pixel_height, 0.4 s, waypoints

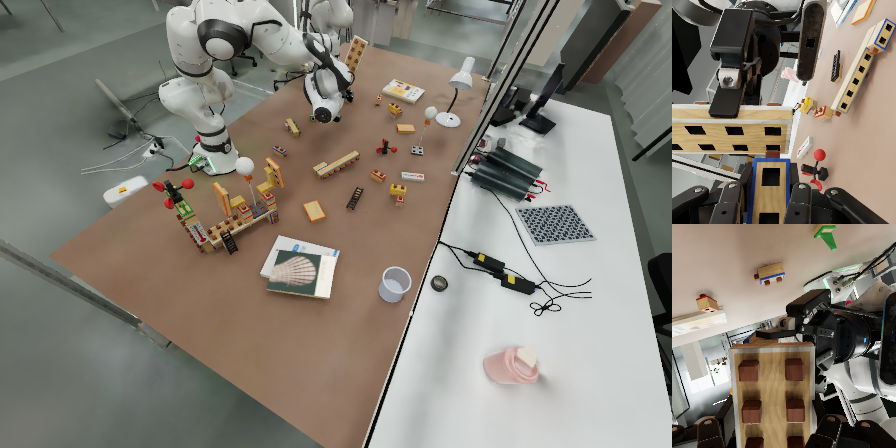R 67 620 1276, 23 14 96, -92 -28 26, 64. L 68 664 1310, 47 11 -88, -36 93 -8, 32. Camera 860, 5 80 60, 100 -6 0

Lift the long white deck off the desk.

R343086240500500500460 L343092201500500497468
